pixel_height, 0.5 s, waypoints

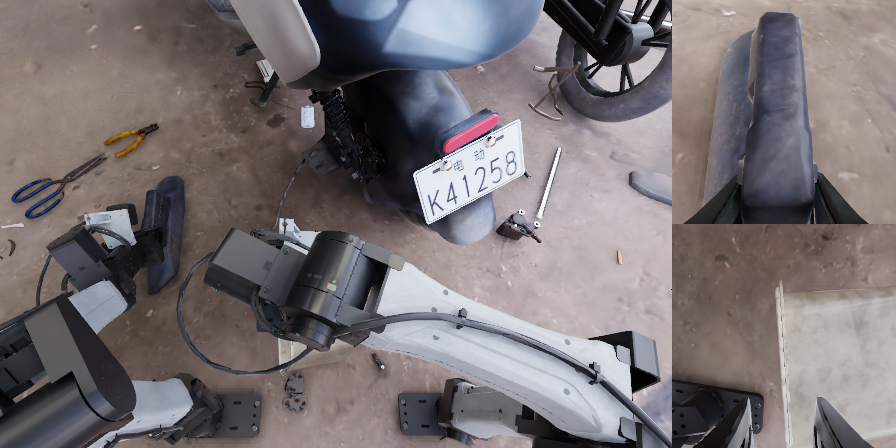R -59 473 139, -23 94 26, 97 21 9, 32. L -396 623 340, -6 52 85, 98 -12 14, 32. Camera 710, 1 86 51, 100 -1 0

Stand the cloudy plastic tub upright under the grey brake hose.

R292316200501496502499 L150234088500500500527
